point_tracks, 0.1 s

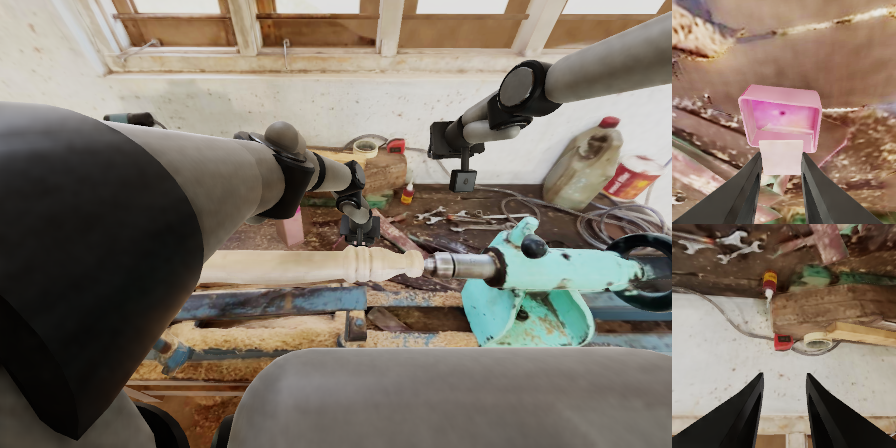R 236 -165 590, -6 6 100, -100 5 -6, 34. L 67 58 731, 4 62 79, -99 -6 10, 31. Base. Camera 637, 0 -70 -72
0: (467.5, 130.4, 0.471)
1: (449.4, 152.2, 0.592)
2: (426.5, 153.1, 0.589)
10: (360.8, 217.6, 0.637)
11: (350.6, 243.6, 0.734)
12: (368.4, 244.7, 0.729)
base: (0.000, 0.000, 0.000)

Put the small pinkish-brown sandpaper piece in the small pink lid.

0: (467.4, 130.4, 0.471)
1: (449.5, 152.2, 0.592)
2: (426.2, 153.1, 0.589)
10: (363.7, 221.6, 0.636)
11: (353.5, 246.6, 0.733)
12: (368.9, 248.1, 0.729)
